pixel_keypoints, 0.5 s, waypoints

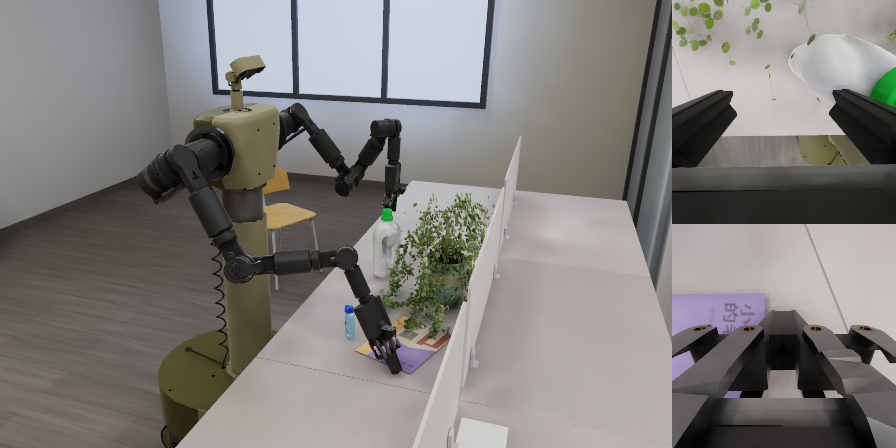R 165 399 1647, 41 91 2, -62 29 -73, 0. L 208 -34 2274, -2 95 32, -32 30 -90, 78. Camera 958, 0 -94 -34

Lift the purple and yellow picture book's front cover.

R545652504563707504560712504 L555442500551492500557482500
